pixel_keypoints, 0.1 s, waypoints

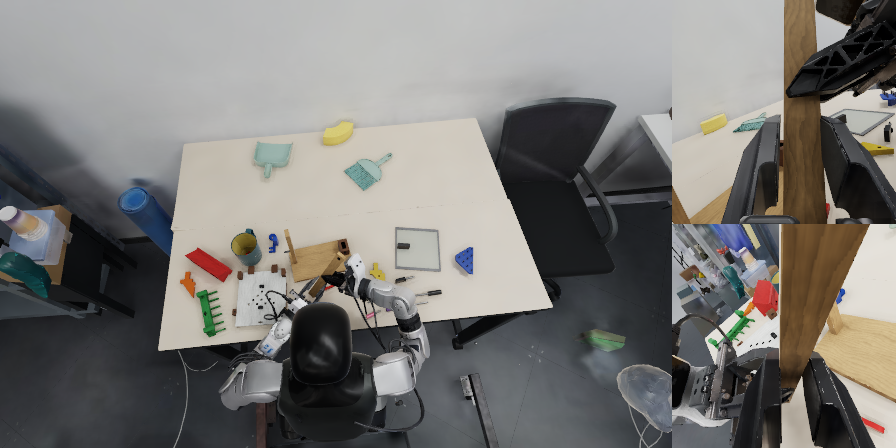R -28 146 1010, -89 -22 39, 45 -44 78, 12. L -42 165 1020, 63 -77 11, 78 62 -8, 24. Camera 1110, -2 -48 -88

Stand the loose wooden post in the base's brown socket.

R529595499487581502491575493 L458637501493597500477577501
